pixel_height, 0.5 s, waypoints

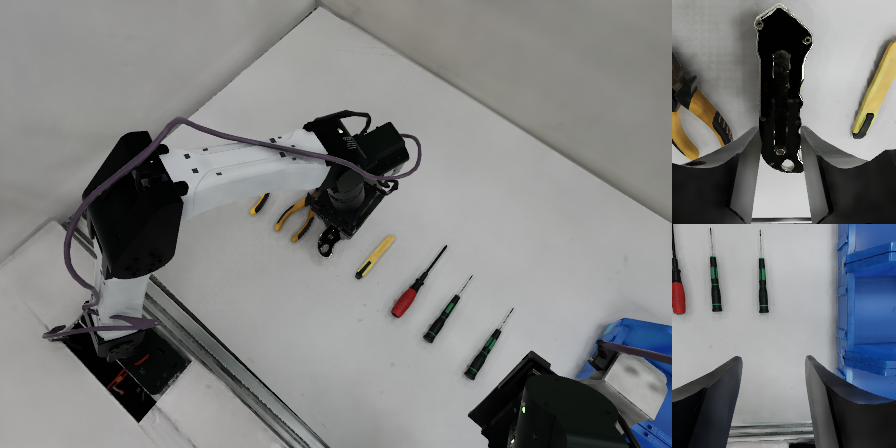R 206 532 -11, 44 75 50, 76 -1 -65, 52. L -2 718 284, 10 99 11, 78 0 -63, 33. Camera 759, -1 93 37, 100 1 0

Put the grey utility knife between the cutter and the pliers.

R523407227500500500501 L339231013502498500467
